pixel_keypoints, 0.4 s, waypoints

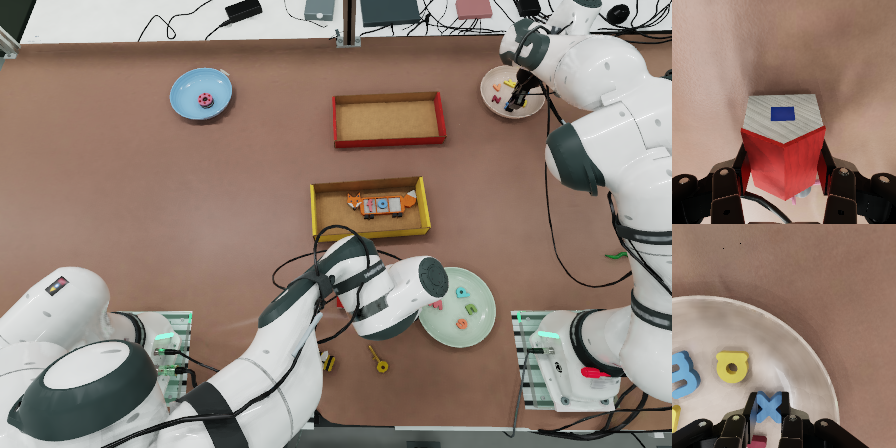R 548 -373 1090, 3 34 94, -39 87 -30, 23. L 38 188 889, -35 29 89, -4 94 -33, 52. Camera 938, -2 -33 -94

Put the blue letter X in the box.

R710240383687287393686295399 L532585396512609416510589402
